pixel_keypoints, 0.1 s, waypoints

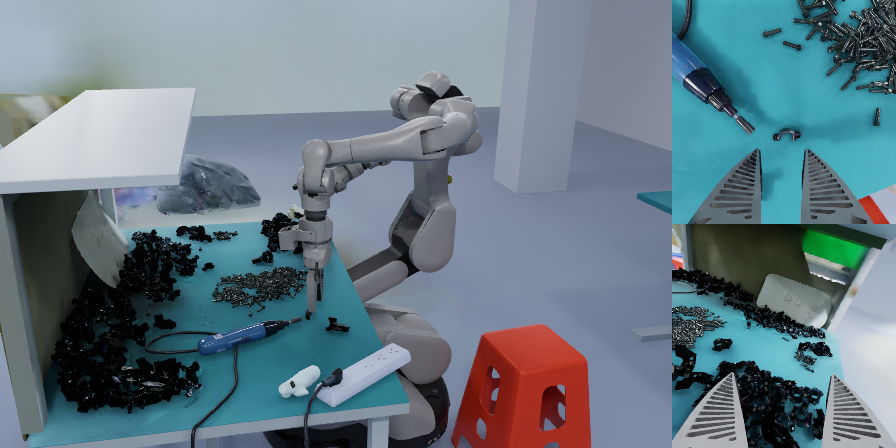R -118 -98 2183, -85 50 -18, -47 -55 69, 119. L -55 207 1634, -1 94 35, 23 -34 91, 56. Camera 810, 0 -94 -34

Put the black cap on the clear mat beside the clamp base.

L478554503483605504475626499
